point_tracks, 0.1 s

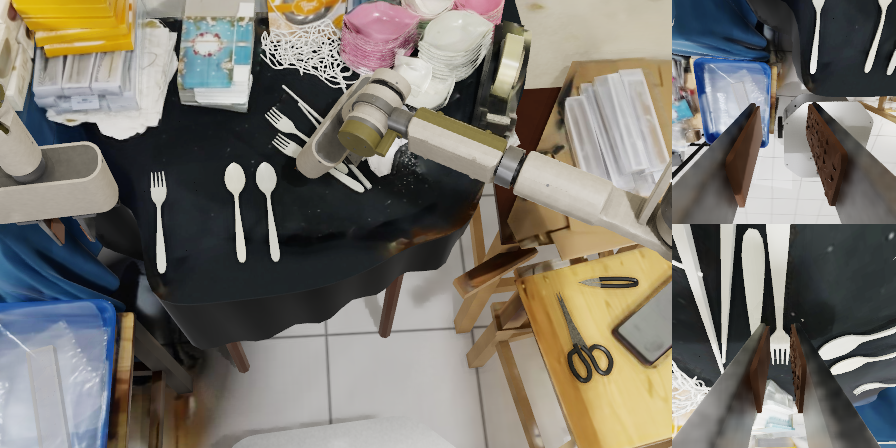R -36 -115 1230, -34 17 92, -54 77 -34, 14. L -326 8 982, -1 41 91, 99 -12 6, 31. Camera 1119, 0 -41 -91
0: (339.4, 128.8, 1.119)
1: (319.0, 142.6, 1.236)
2: (307.1, 158.8, 1.224)
10: (42.6, 186.9, 0.872)
11: (95.1, 227.7, 0.984)
12: (54.0, 232.5, 0.981)

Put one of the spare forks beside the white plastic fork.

0: (339.4, 129.2, 1.122)
1: (318.9, 143.0, 1.239)
2: (307.2, 158.9, 1.227)
10: (42.2, 187.0, 0.872)
11: (94.7, 227.6, 0.984)
12: (54.2, 232.4, 0.981)
